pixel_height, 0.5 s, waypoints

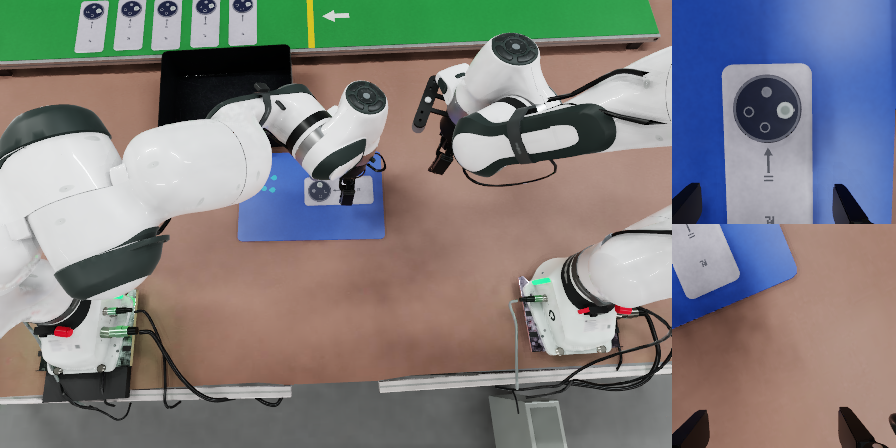R 229 905 457, -11 99 2, 34 2 94, 90. L 19 988 420, -9 100 -1, -1 1 100, 90. Camera 1029, 0 95 31, 100 0 0

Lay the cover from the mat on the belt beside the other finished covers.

R474133169498521491500 L350189008500497507500
